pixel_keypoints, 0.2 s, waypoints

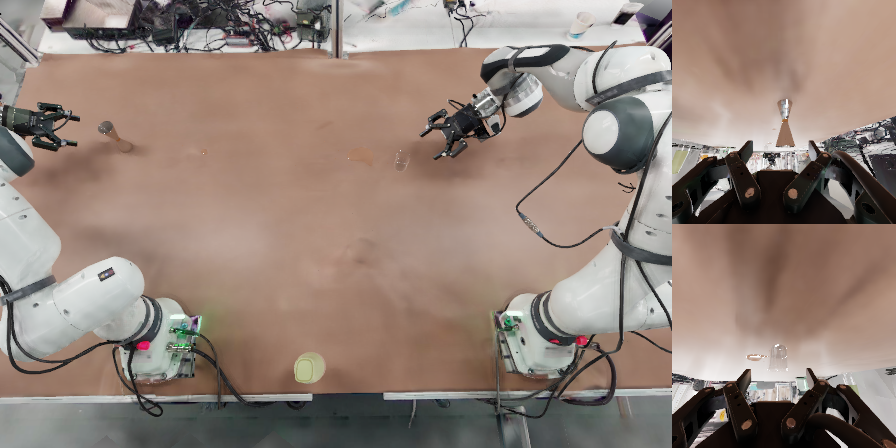R 290 -243 1114, -75 50 43, 39 86 -31, 85. L -799 -289 1089, 81 7 59, -16 -93 33, 85. Camera 1047, 0 -34 -94

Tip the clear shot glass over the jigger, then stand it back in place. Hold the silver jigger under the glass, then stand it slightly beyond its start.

R622352500581366501595406500 L197347502248339503247380502
